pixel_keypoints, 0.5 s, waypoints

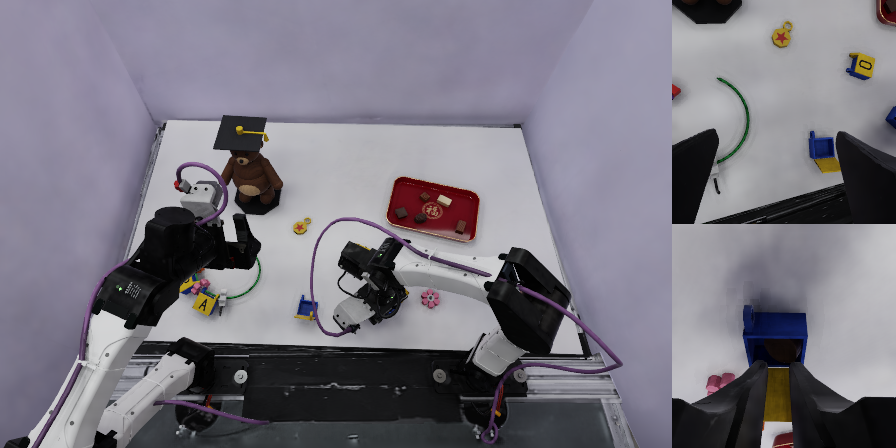R 124 175 955, 0 51 86, -63 -67 40, 14. L -196 35 793, 32 -38 87, 95 6 -32, 87. Camera 949, 0 -52 -86

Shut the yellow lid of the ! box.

R559583508557619510549606506 L363571500
